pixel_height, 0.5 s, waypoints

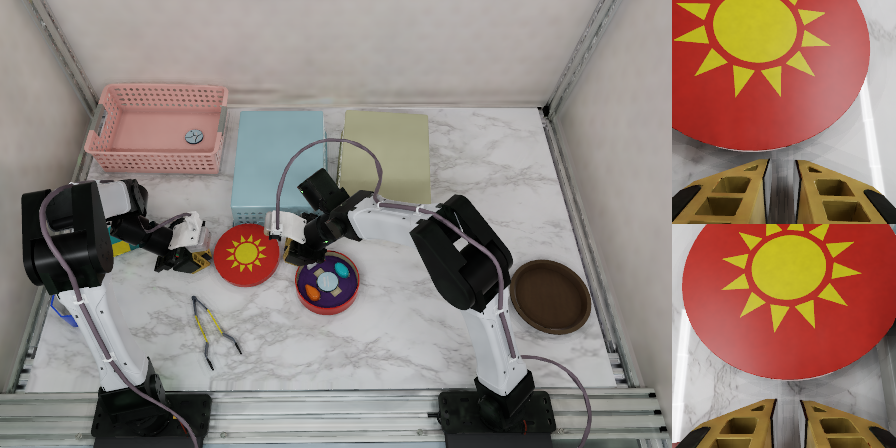R -85 936 485, -62 79 1, 1 -1 100, 13. L -256 950 473, 71 70 -6, -3 -5 -100, 12. Camera 969, 1 86 51, 100 -1 0

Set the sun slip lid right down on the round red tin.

R286253030500499500499 L205254020505499502499
